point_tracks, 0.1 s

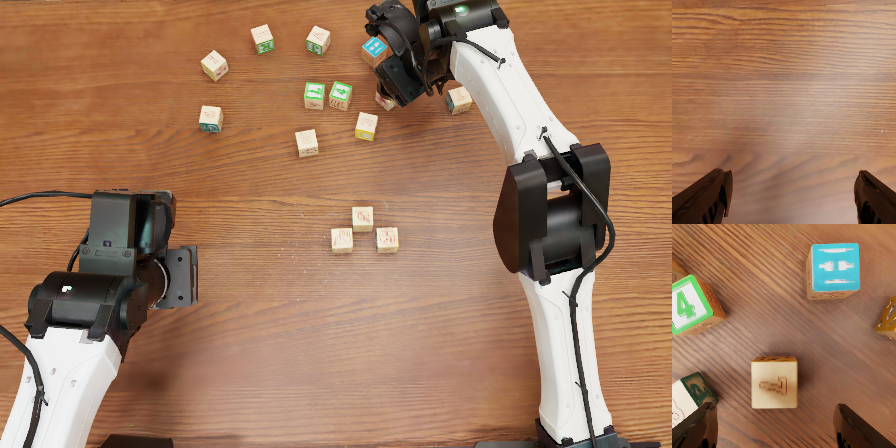R 92 -218 963, -27 3 96, 74 -63 23, 56. L -211 53 796, -2 -7 100, 100 -3 1, 55. Camera 909, 0 -33 -94
0: (430.5, 57.1, 0.848)
1: (379.1, 93.8, 0.955)
2: (415.5, 64.8, 0.972)
10: (137.8, 282.8, 0.677)
11: (196.5, 266.1, 0.797)
12: (135.7, 267.8, 0.796)

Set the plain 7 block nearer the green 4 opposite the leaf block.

0: (425.0, 64.0, 0.865)
1: (377.2, 98.9, 0.972)
2: (408.5, 73.6, 0.988)
10: (137.8, 282.9, 0.677)
11: (196.8, 266.3, 0.797)
12: (135.4, 268.0, 0.796)
